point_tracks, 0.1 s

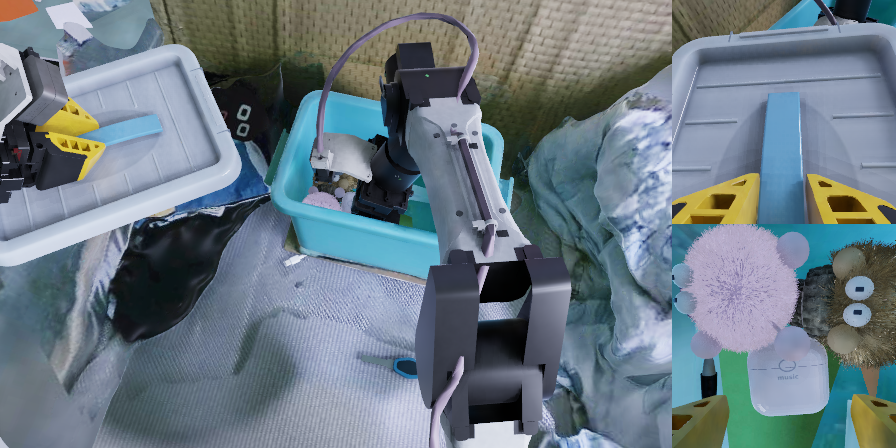R 41 -32 738, -31 37 87, 18 -88 44, 62. L -248 -86 541, 73 -11 67, 41 86 -31, 22. Camera 704, 0 -46 -89
0: (403.0, 158.1, 0.633)
1: (361.3, 226.7, 0.720)
2: (370.7, 175.0, 0.756)
10: (-58.2, 138.4, 0.460)
11: (94.2, 154.8, 0.534)
12: (82.8, 120.7, 0.547)

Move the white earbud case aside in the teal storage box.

0: (400.3, 164.5, 0.646)
1: (359.5, 232.3, 0.731)
2: (367.4, 181.0, 0.768)
10: (-58.3, 138.4, 0.460)
11: (92.7, 150.3, 0.536)
12: (84.2, 124.9, 0.545)
